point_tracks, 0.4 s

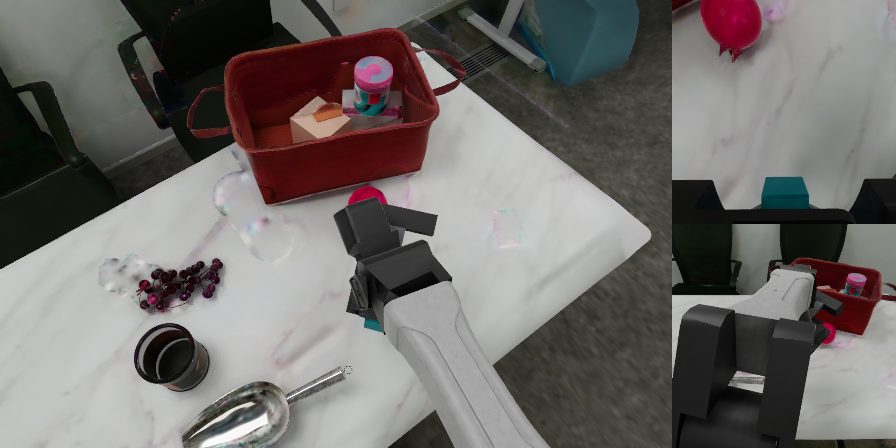R 65 131 662, 13 13 98, 96 22 -15, 37. Camera 771, 0 -47 -88
0: (376.8, 318.6, 0.544)
1: (361.3, 307.1, 0.666)
2: (398.3, 316.5, 0.657)

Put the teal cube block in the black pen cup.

0: (329.7, 322.8, 0.513)
1: (326.8, 316.8, 0.632)
2: (340.8, 316.0, 0.631)
